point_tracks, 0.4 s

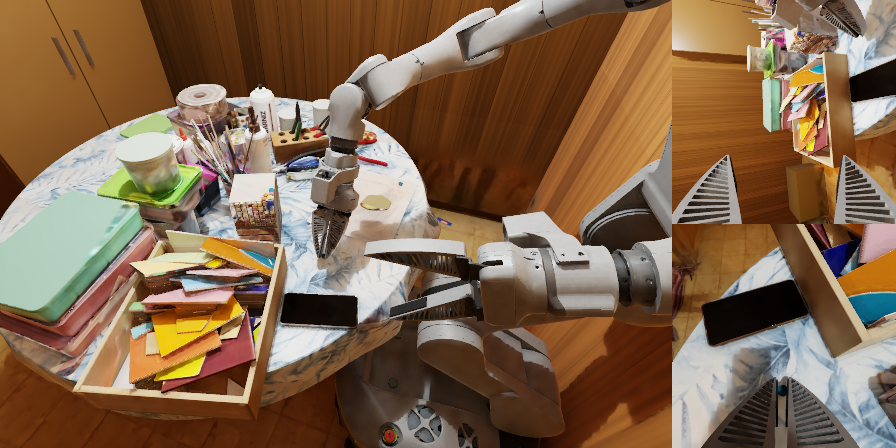R -28 66 818, -17 92 36, -92 -28 28, 10. L 65 78 459, -92 9 38, 32 73 60, 118. Camera 668, 0 -71 -70
0: (332.8, 204.2, 0.775)
1: (329.9, 254.5, 0.814)
2: (318.1, 250.5, 0.823)
10: (485.5, 281.0, 0.413)
11: (397.4, 314.5, 0.500)
12: (372.3, 247.3, 0.417)

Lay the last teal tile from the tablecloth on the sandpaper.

0: (349.9, 180.1, 0.830)
1: (345.2, 227.9, 0.870)
2: (335.9, 224.9, 0.878)
